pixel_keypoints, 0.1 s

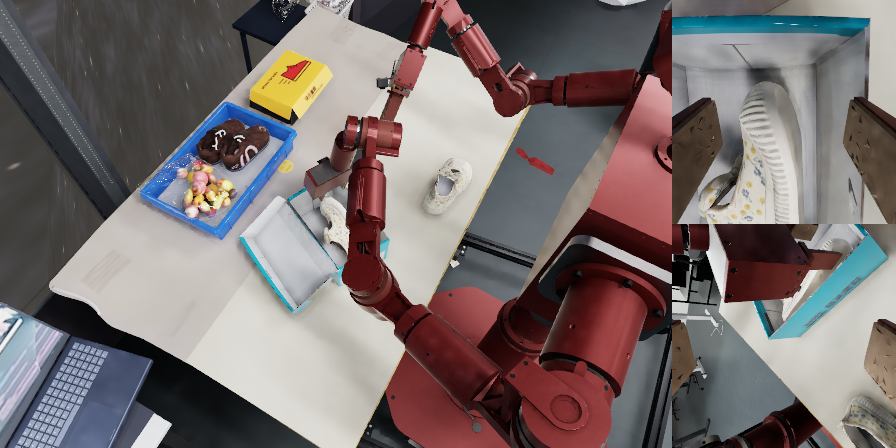R 113 -233 1080, -37 90 22, 2 -23 97, 74. L -12 -82 1168, -14 31 94, 83 -48 28, 54. Camera 1062, -1 -53 -85

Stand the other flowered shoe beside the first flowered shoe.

R572263500553343500549342500 L502421508507443507483462508
